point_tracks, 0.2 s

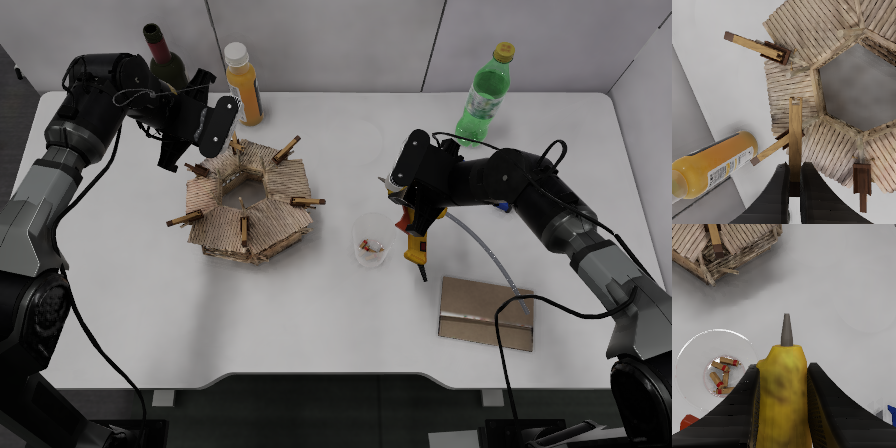R 98 -52 759, -51 1 86, 41 -88 25, 23. L -184 -133 765, 26 10 96, -41 91 2, 6. Camera 859, 0 -42 -91
0: (459.0, 183.3, 0.656)
1: (396.0, 201.8, 0.754)
2: (406.9, 177.1, 0.765)
10: (167.1, 110.2, 0.649)
11: (210.1, 143.1, 0.765)
12: (217.1, 127.4, 0.764)

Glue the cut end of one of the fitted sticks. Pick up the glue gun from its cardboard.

0: (459.0, 183.2, 0.656)
1: (398.9, 195.1, 0.757)
2: (404.0, 183.6, 0.762)
10: (137.7, 109.0, 0.656)
11: (175.9, 142.7, 0.773)
12: (181.4, 130.8, 0.775)
